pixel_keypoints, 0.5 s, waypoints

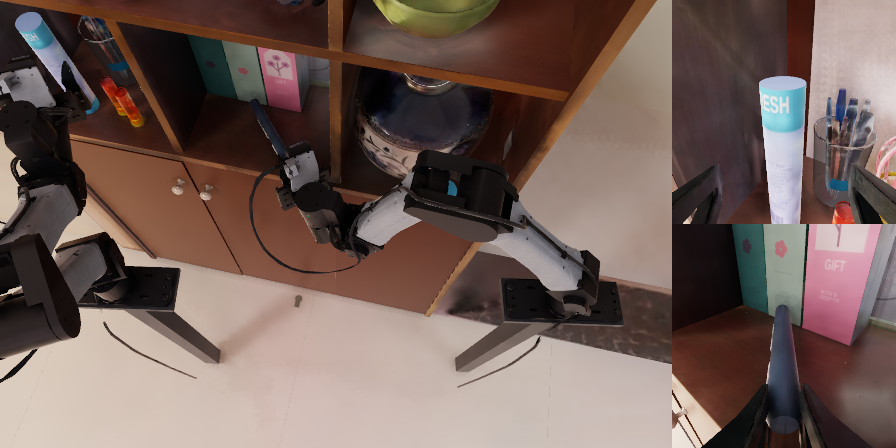R -96 -127 1005, -45 -75 48, 89 -43 17, 19. L -495 -252 878, -31 -86 41, 95 -29 12, 76. Camera 918, 0 -39 -92

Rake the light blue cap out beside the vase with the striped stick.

R476475513444413516453407513 L215361499237269500181288500
